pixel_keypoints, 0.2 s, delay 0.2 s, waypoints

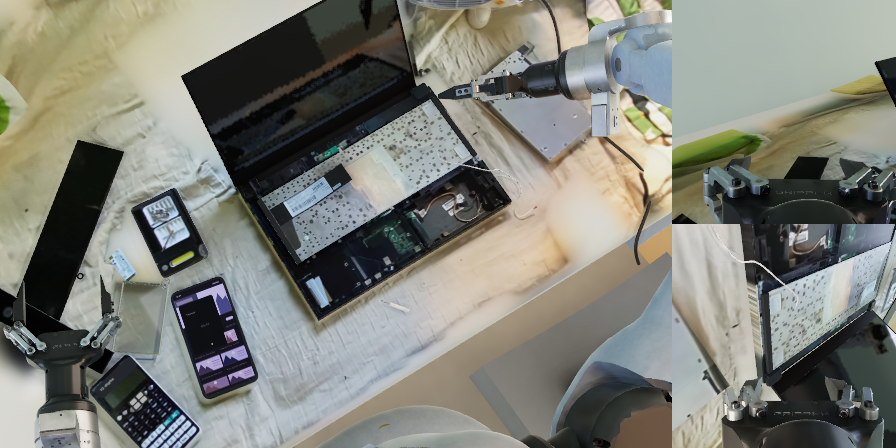R 179 -193 1270, -79 6 61, -60 15 -79, 70. L -361 73 1115, -18 -87 47, 97 -7 24, 96. Camera 1225, 0 -30 -95

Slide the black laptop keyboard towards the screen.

R687297514624314504604316522 L249708517304588518221568511
